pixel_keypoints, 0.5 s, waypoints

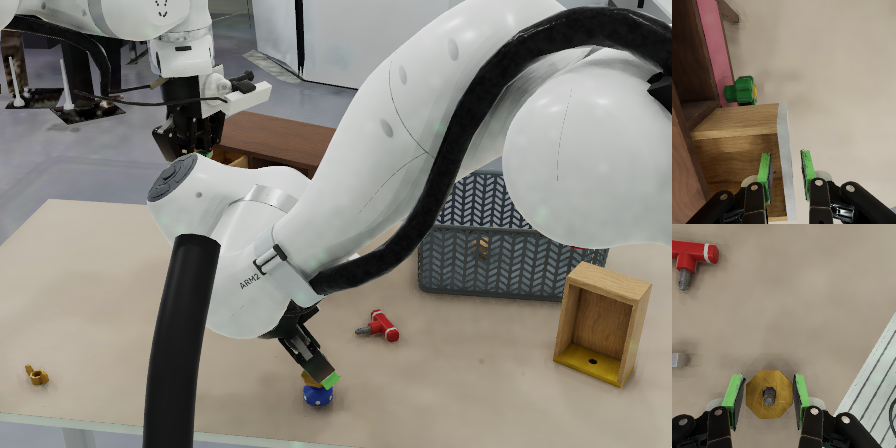R -19 185 986, 45 66 60, 44 42 -79, 42. L -206 -76 1130, 0 88 47, -49 41 -77, 26. Camera 671, 0 -89 -46

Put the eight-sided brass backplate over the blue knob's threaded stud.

R438629498473686505498737492 L350264452363398449387377451
